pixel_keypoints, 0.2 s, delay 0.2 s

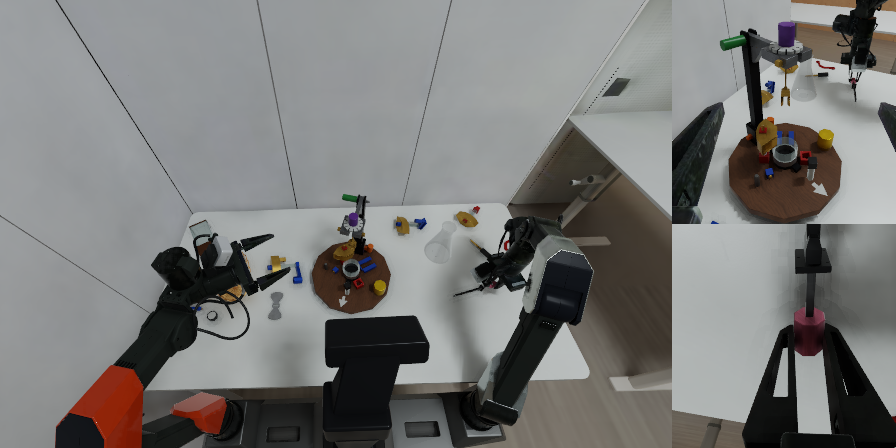R 472 177 859, 0 64 76, -25 -74 62, 16. L -126 62 612, 88 -37 30, 48 68 -55, 91. Camera 831, -2 -62 -79

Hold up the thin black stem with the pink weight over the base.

R678554491661589501657581489 L385580500452576497431515503
